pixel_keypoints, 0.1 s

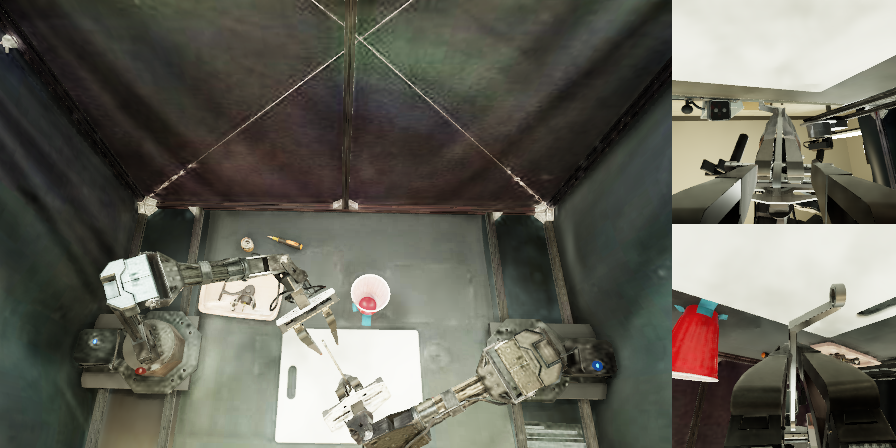R 25 367 1083, -22 -20 95, -86 50 -9, 5. L -19 281 1074, 48 87 13, 86 -50 11, 37. Camera 1239, 0 -44 -90

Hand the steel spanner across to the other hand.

R524780500514732500507738500 L466618505503672506479694505
